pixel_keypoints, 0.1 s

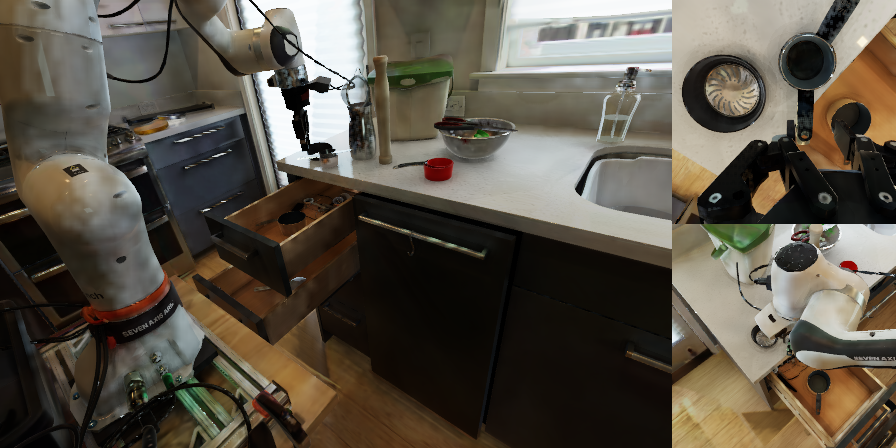R -91 -238 999, 16 86 49, -4 50 -86, 40. Camera 365, -13 -85 -51

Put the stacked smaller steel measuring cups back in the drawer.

R464335515473390511471397520
